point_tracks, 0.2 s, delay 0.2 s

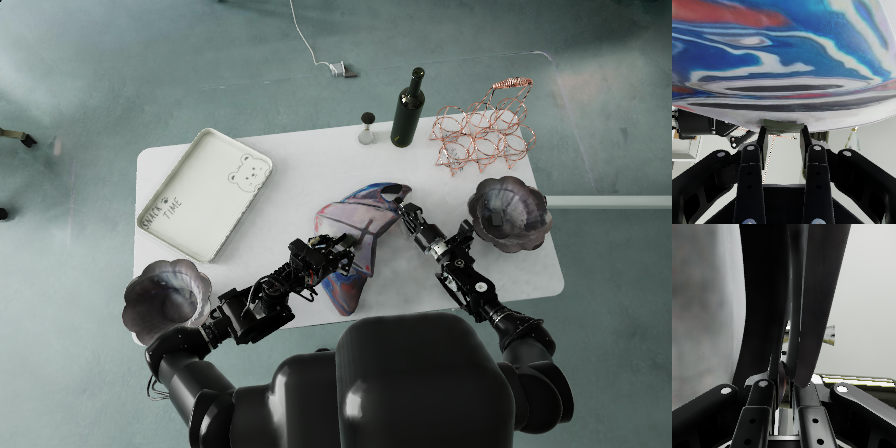R 177 -60 1175, -53 -72 45, -8 -48 -87, 10. L 31 46 1097, 63 -45 63, -75 -56 35, 33. Camera 1166, -1 -31 -95
0: (425.7, 234.1, 1.121)
1: (398.7, 205.5, 1.188)
2: (399.2, 200.0, 1.162)
10: (317.7, 265.0, 1.021)
11: (340.3, 235.9, 1.107)
12: (355.6, 247.5, 1.088)

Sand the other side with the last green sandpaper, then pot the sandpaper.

0: (425.9, 235.9, 1.125)
1: (399.0, 207.1, 1.190)
2: (399.2, 203.3, 1.173)
10: (325.9, 269.2, 1.014)
11: (353.1, 243.1, 1.092)
12: (358.8, 248.0, 1.086)
